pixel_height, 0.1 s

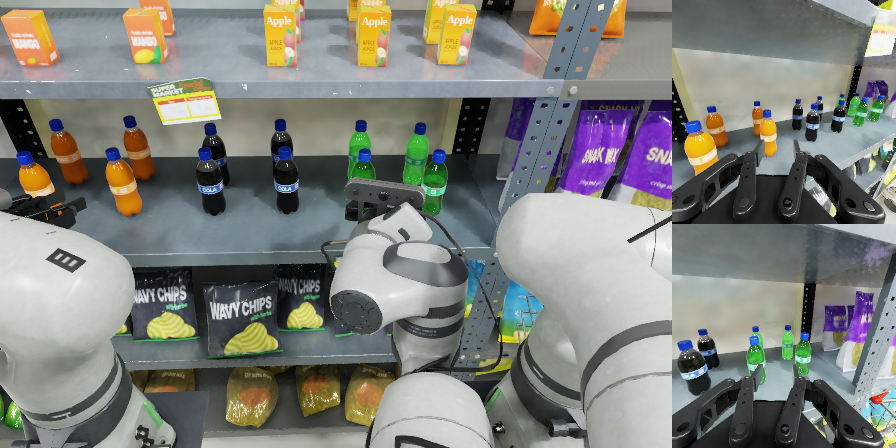R 114 533 715, 24 18 95, 97 0 -25, 50. L -479 534 692, 41 18 90, 91 -1 -41, 50. Camera 690, 1 64 77, 100 -2 0

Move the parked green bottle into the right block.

done
